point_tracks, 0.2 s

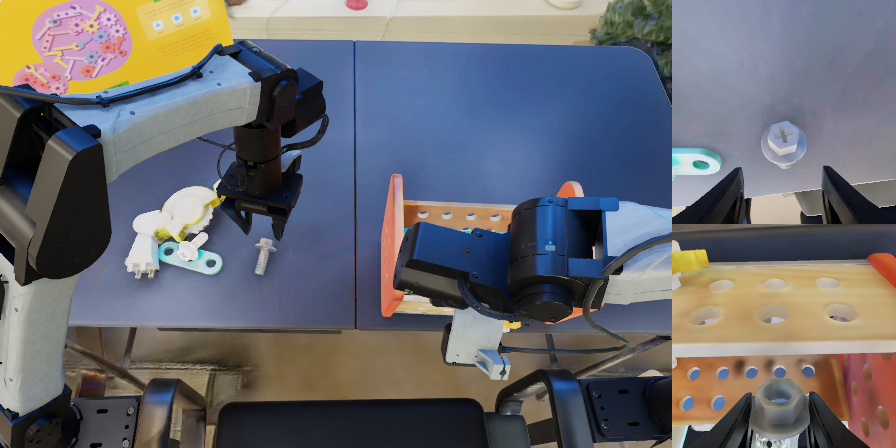R 154 60 593, 0 3 100, -100 -4 0, 32. L -106 6 692, -6 70 71, 97 20 -11, 46. Camera 670, 1 -48 -88
0: (490.0, 280.9, 0.473)
1: (479.6, 273.1, 0.593)
2: (438.4, 271.3, 0.593)
10: (259.0, 163.1, 0.606)
11: (285.0, 232.4, 0.688)
12: (242.0, 223.5, 0.695)

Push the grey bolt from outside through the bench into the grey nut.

0: (484.5, 277.1, 0.493)
1: (472.4, 271.8, 0.613)
2: (440.6, 270.6, 0.613)
10: (263.2, 170.6, 0.629)
11: (286.0, 238.6, 0.709)
12: (244.2, 229.6, 0.715)
